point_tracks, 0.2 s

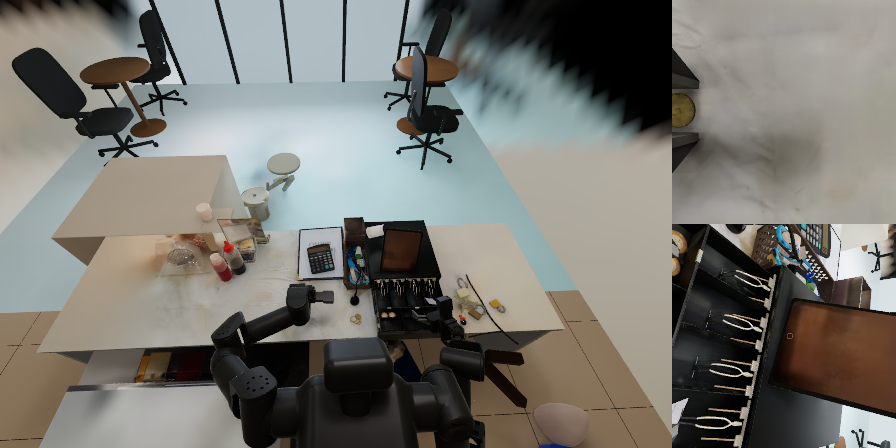R 351 331 1130, -26 -26 93, 95 -25 19, 107. L -134 398 1266, 0 64 77, 5 76 -64, 33. Camera 1243, 0 -64 -77
0: (441.9, 324.4, 1.018)
1: (409.5, 311.4, 1.117)
2: (437.6, 301.8, 1.142)
10: (303.8, 301.1, 1.174)
11: (306.0, 318.5, 1.249)
12: (306.2, 307.0, 1.283)

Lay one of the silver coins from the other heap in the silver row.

10: (304.3, 300.9, 1.174)
11: (306.5, 319.0, 1.247)
12: (306.7, 306.1, 1.285)
